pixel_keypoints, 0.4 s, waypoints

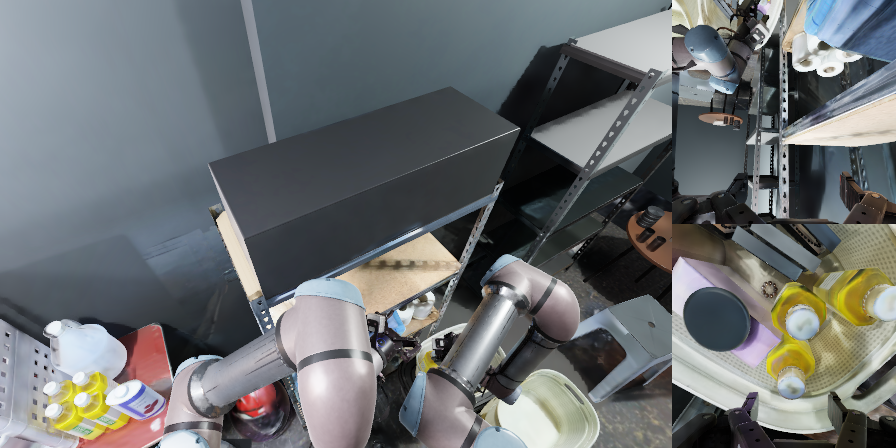R 425 542 1429, -30 48 82, -51 65 -57, 68. L 200 279 962, 65 -33 69, -74 -50 45, 87. Camera 989, -2 -66 -75

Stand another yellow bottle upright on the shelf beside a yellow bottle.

R614687521600684516595706523 L546681500553627502586664498
